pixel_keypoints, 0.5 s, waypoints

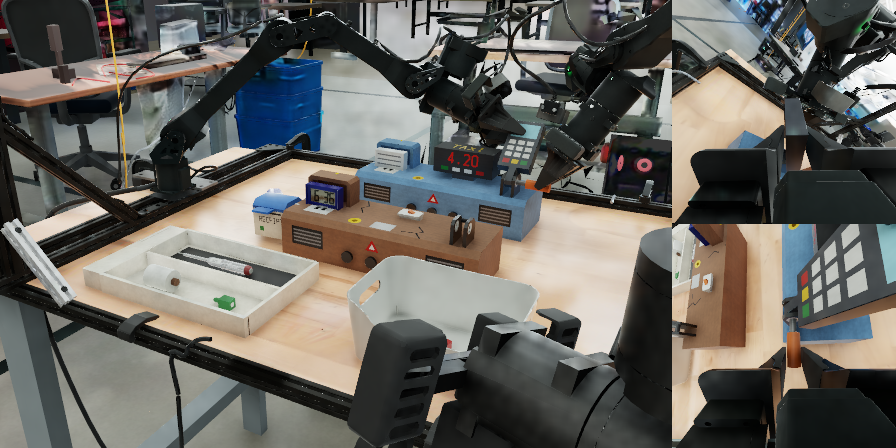R 335 -66 1007, -53 76 39, 52 -7 85, 14. L 313 -153 1066, 65 50 -57, -39 -42 -82, 18. Camera 426, -1 -92 -38

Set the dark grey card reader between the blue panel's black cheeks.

R750347505698437511702437499 L628325500681362507682371493
